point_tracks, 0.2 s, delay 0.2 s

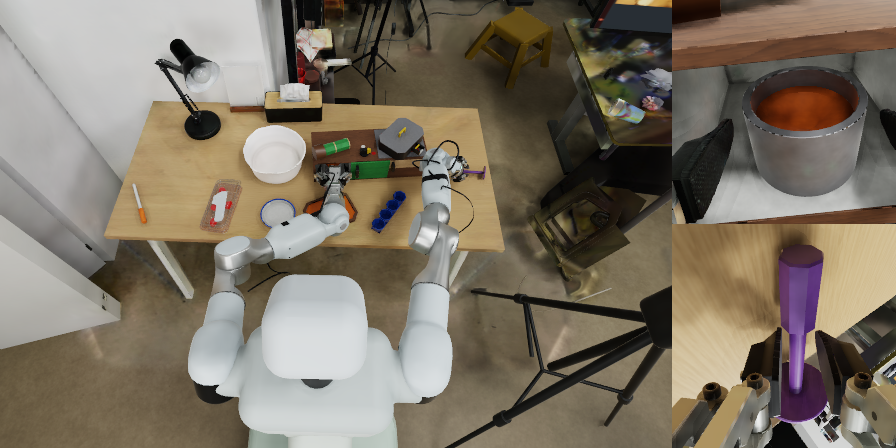R 505 -202 1535, 60 -3 80, 8 -99 -10, 24. L -12 -222 1508, -3 -70 72, 100 -2 2, 84. Camera 1243, 2 -50 -87
0: (456.2, 169.0, 1.439)
1: (466.8, 177.1, 1.537)
2: (468.1, 165.7, 1.533)
10: (333.5, 185.1, 1.422)
11: (346.5, 165.0, 1.509)
12: (318.9, 165.3, 1.506)

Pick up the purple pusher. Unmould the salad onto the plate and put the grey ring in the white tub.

0: (456.2, 169.0, 1.439)
1: (467.0, 176.0, 1.537)
2: (468.0, 166.9, 1.534)
10: (333.4, 184.1, 1.421)
11: (345.3, 164.0, 1.508)
12: (320.0, 164.4, 1.506)
